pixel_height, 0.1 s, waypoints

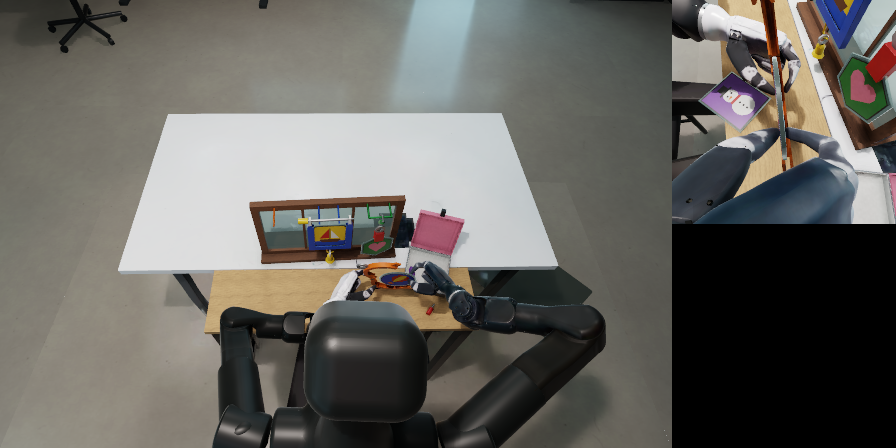R 216 1014 499, -73 65 20, 18 -10 98, 3, tips 1 96 165, 2 126 177, -12 97 120, -32 101 120, -51 103 118. L 132 1085 515, 95 29 10, -7 -13 99, 12, tips -13 113 154, -13 153 160, 5 116 106, 20 117 104, 41 119 104. Camera 1200, 1 83 56, 100 -1 0

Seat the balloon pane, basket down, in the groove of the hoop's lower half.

R408279183499499499497i500500500 L375283115501500501488t500499500i500500500m500500500
